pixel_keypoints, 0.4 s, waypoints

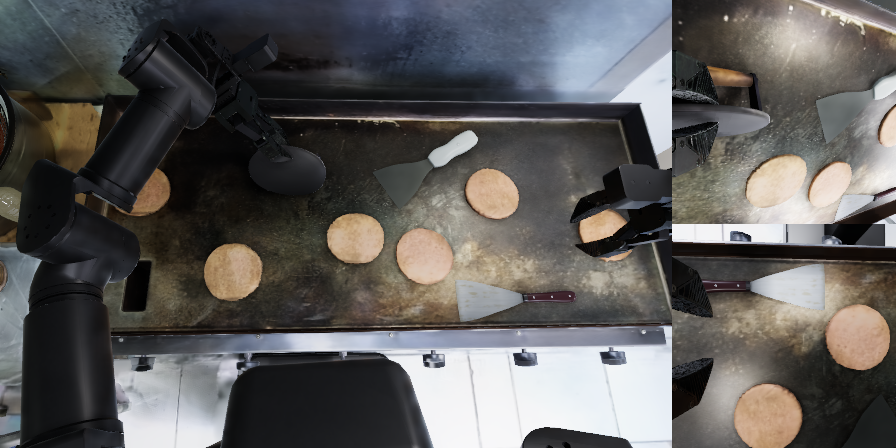R 416 15 678, -22 30 93, -3 -95 30, 40. L -101 -143 809, 56 52 64, 3 77 -64, 18. Camera 801, 5 -31 -95

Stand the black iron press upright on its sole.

R806478500745540499737487501 L407343475449409485449400472
